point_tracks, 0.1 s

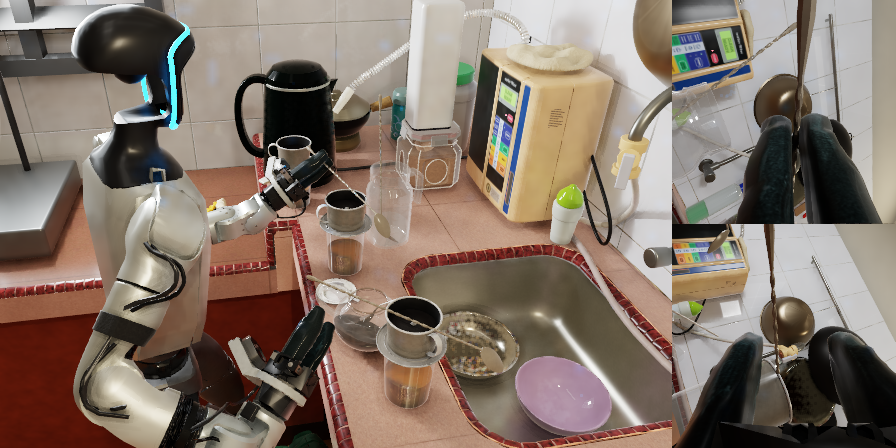R -19 131 753, 50 -79 35, -24 -51 -82, 35. L -22 -118 1065, 80 -59 -4, -46 -57 -68, 3. Camera 738, 0 -85 -53
0: (272.8, 405.7, 0.711)
1: (327.3, 330.9, 0.775)
2: (316.2, 315.3, 0.730)
10: (273.0, 199.1, 1.070)
11: (321.4, 156.8, 1.057)
12: (327.3, 164.8, 1.073)

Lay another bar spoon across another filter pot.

0: (272.8, 405.6, 0.711)
1: (327.3, 331.0, 0.776)
2: (316.0, 315.2, 0.729)
10: (272.7, 205.7, 1.071)
11: (322.2, 164.7, 1.059)
12: (327.2, 171.8, 1.072)
